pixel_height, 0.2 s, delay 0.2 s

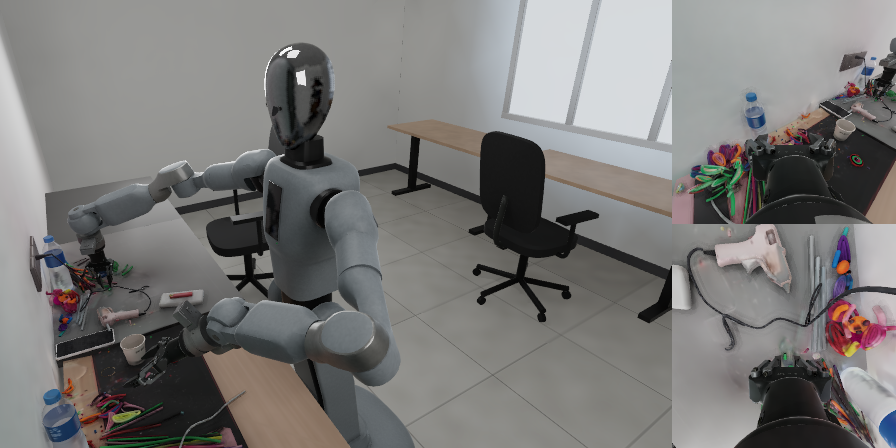R -863 903 1374, -4 99 12, -96 0 -29, 23. L -481 753 782, -85 53 5, 6 0 100, 90. Camera 927, 0 42 91, 100 0 0

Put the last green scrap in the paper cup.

R109286018501496500501 L134371174
